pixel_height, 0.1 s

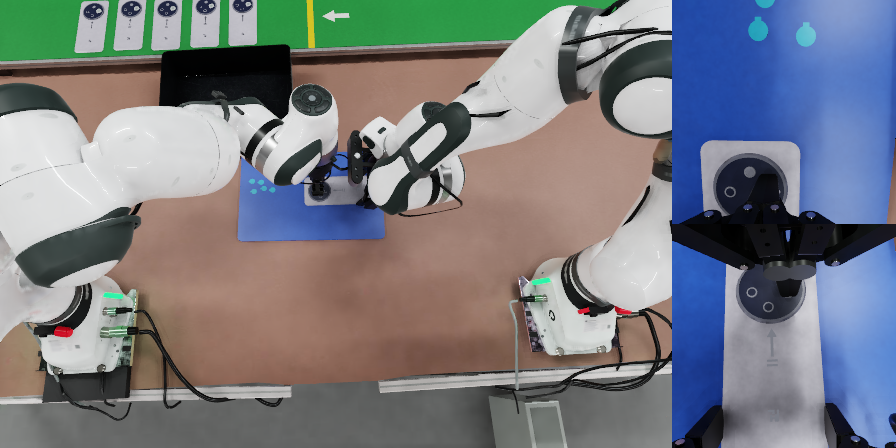R 61 1020 419, -35 94 0, -2 -1 100, 73. L -42 1008 430, -1 100 0, -4 0 100, 1. Camera 1029, 0 95 31, 100 0 0

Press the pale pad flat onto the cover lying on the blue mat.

R361190008499500499487 L319181033500500499540
